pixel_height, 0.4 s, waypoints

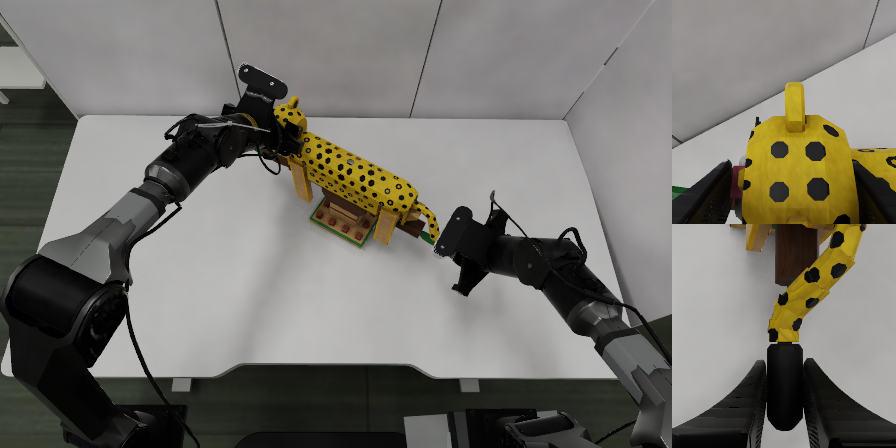R 218 695 288, -24 87 43, 50 -27 83, 19. L -87 625 494, 33 67 66, 87 6 -49, 61. Camera 856, 1 90 43, 100 -2 0

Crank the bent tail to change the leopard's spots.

R459247199500500500494 L281124231500500500460
